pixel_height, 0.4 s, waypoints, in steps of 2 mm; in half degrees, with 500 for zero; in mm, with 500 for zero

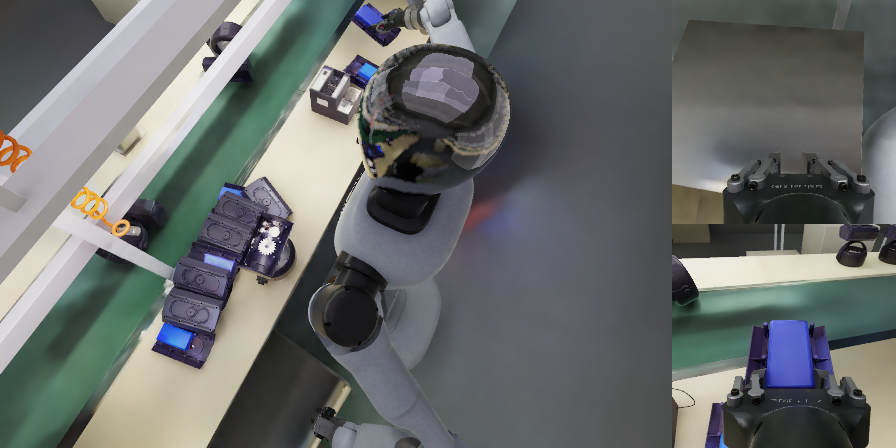R 146 952 1163, -57 58 58, 69 -5 72, 54. L -75 1360 -186, -40 91 11, 43 7 90, 25. Camera 1911, 0 93 35, 100 0 0

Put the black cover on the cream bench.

R381026459492505499486 L322421252489499491492
